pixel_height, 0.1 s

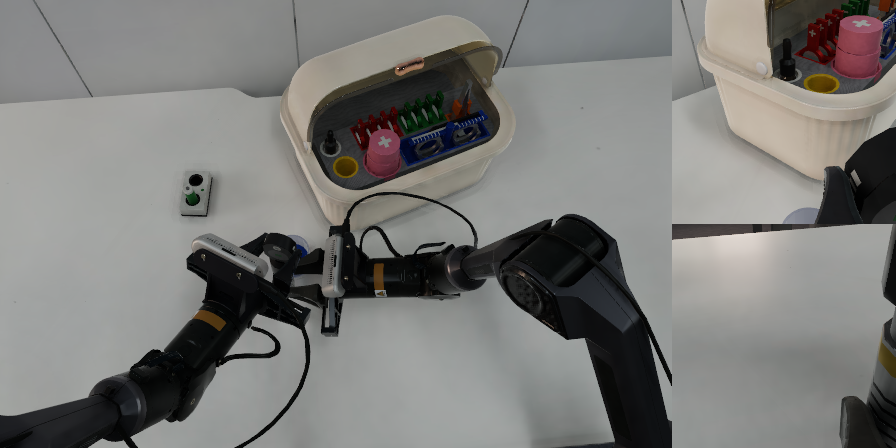R -73 815 303, -96 27 6, 7 1 100, 29. L -76 694 297, 44 32 84, 88 0 -47, 42. Camera 896, 0 90 44, 100 0 0

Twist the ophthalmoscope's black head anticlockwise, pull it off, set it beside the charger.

R287280081500500500490 L277250201499500500488
